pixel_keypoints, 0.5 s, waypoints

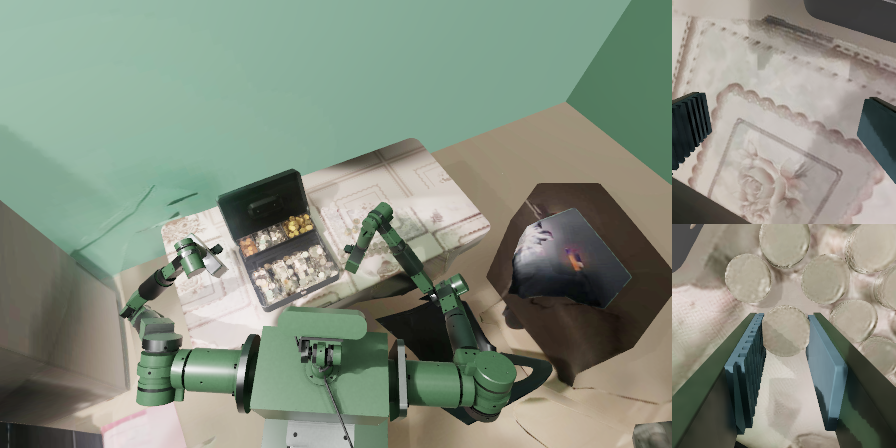R 71 145 1359, -12 50 86, 42 -76 50, 23. L -421 132 1287, 0 26 97, 71 68 -18, 86. Camera 1245, 1 -55 -84

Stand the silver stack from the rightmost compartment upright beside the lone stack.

R524539505518563509519556500
